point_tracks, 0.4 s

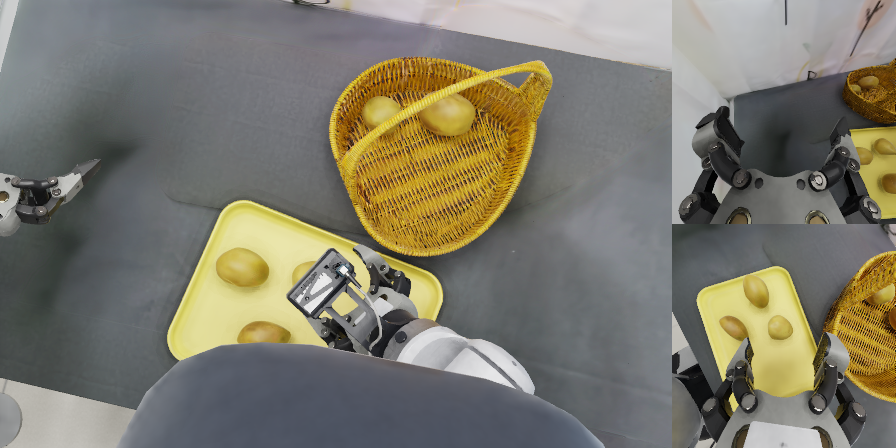R 0 71 936, -52 -38 76, 67 -73 9, 89. L -299 -97 832, 44 -79 42, 89 45 -7, 121. Camera 1034, 0 -17 -99
0: (396.3, 336.3, 0.844)
1: (304.4, 320.5, 0.931)
2: (368.1, 250.6, 0.941)
10: (-29.4, 222.8, 0.781)
11: (103.7, 160.1, 0.827)
12: (-15.0, 99.5, 0.837)

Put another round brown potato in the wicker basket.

0: (390.3, 337.4, 0.853)
1: (300.5, 324.2, 0.941)
2: (362.8, 254.0, 0.952)
